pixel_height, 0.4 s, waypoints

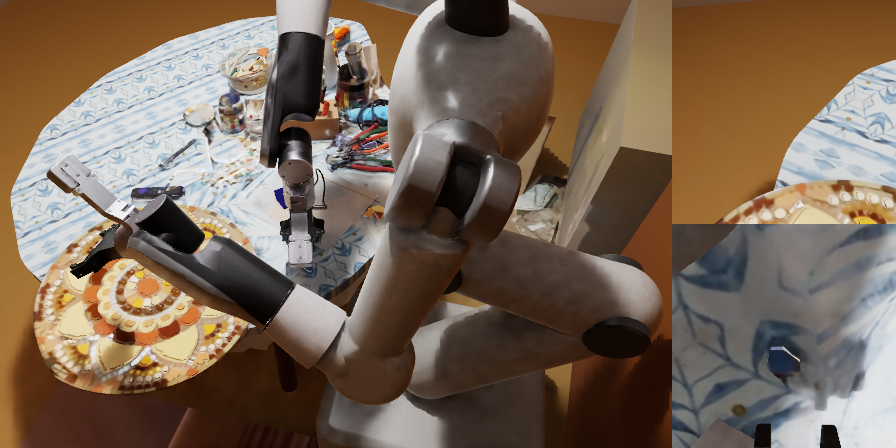R -69 884 679, 0 100 1, -100 0 -5, 27. L -420 741 555, -74 60 31, 39 1 92, 69. Camera 924, 0 77 64, 100 0 0

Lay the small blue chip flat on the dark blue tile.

R306251039499485499501 L093251184500500500501
